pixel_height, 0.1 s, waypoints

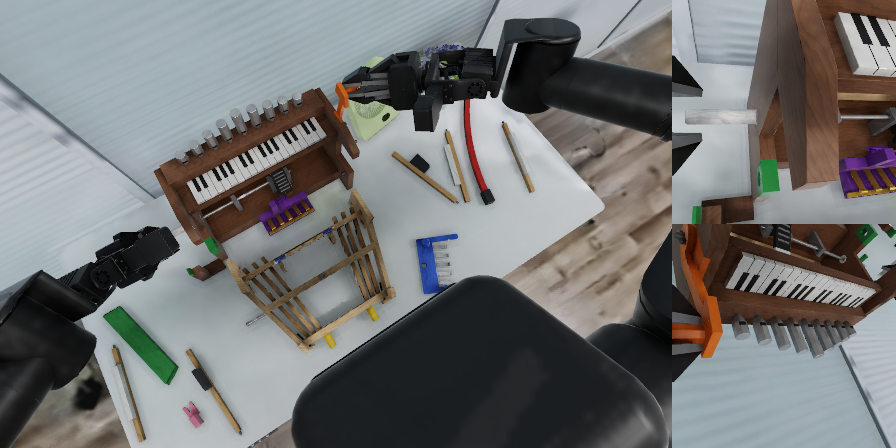R 29 555 441, -93 34 15, -25 -87 42, 14. L -354 703 190, 10 81 57, 46 47 -75, 28. Camera 848, 0 95 31, 100 0 0

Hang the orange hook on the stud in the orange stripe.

R358096290515499509486 L159241145499501500501
